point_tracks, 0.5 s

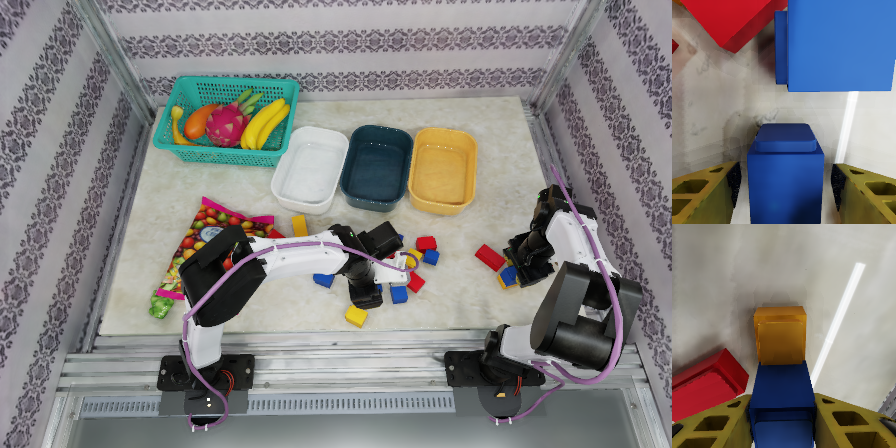R 403 107 941, 2 49 87, 28 83 -47, 31. L 77 147 967, 26 45 86, 13 86 -49, 51. Camera 939, -2 -49 -87
0: (538.0, 248.3, 0.836)
1: (511.2, 261.9, 0.953)
2: (522.2, 282.1, 0.929)
10: (358.3, 269.8, 0.864)
11: (372.2, 303.3, 0.949)
12: (367.0, 274.0, 0.984)

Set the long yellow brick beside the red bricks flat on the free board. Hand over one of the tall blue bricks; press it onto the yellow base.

0: (538.0, 248.3, 0.837)
1: (509.1, 258.3, 0.958)
2: (524.4, 286.1, 0.925)
10: (358.3, 269.8, 0.864)
11: (370.7, 294.5, 0.959)
12: (368.5, 282.4, 0.974)
